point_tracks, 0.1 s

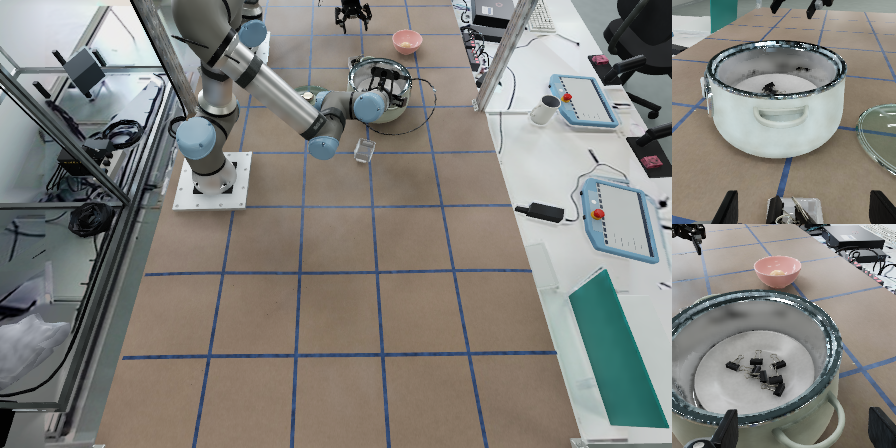R 176 -446 1196, 28 -43 86, 94 29 -17, 88. L 83 -794 1425, 19 98 -3, -98 18 -10, 88. Camera 1015, 0 -48 -88
0: (380.7, 99.4, 1.093)
1: (371.8, 91.8, 1.205)
2: (401.9, 98.7, 1.187)
10: (350.6, 3.5, 1.429)
11: (343.3, 33.3, 1.420)
12: (368.7, 29.9, 1.431)

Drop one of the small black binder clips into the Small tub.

0: (370.6, 137.1, 1.109)
1: (362.3, 125.6, 1.220)
2: (391.9, 133.1, 1.203)
10: (350.7, 3.5, 1.429)
11: (343.4, 33.2, 1.420)
12: (368.8, 29.9, 1.431)
